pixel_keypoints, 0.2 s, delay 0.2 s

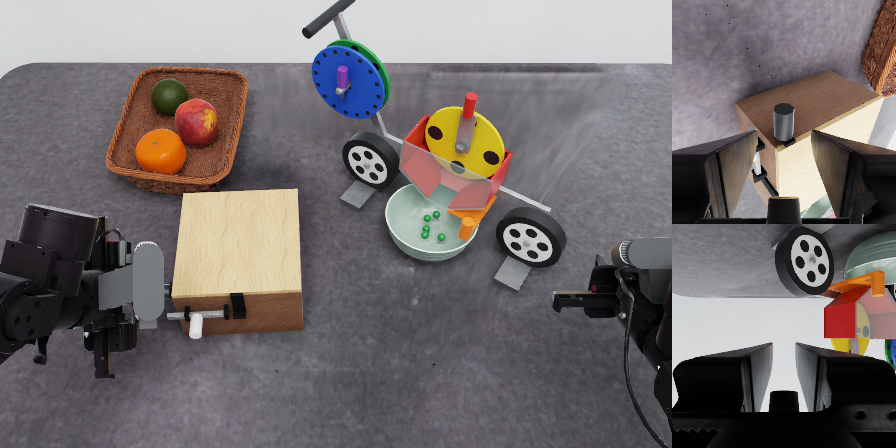R 313 46 710, -1 -44 90, -100 0 -1, 18. L -239 83 739, 19 6 98, -5 -100 7, 43. Camera 753, 1 -63 -78

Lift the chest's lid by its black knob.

R820651500789559500752559500 L242612499303560499304645499
